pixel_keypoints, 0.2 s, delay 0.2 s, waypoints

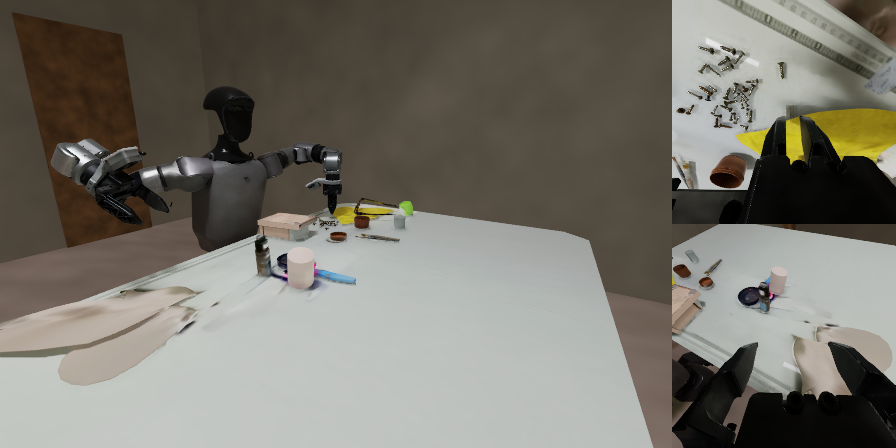R -356 -19 651, 81 58 9, -10 30 -95, 81. L -13 -47 1192, -1 96 29, 11 -29 95, 14. Camera 317, 0 -96 -28

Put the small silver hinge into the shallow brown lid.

R263430500 L495435502497482506495487498
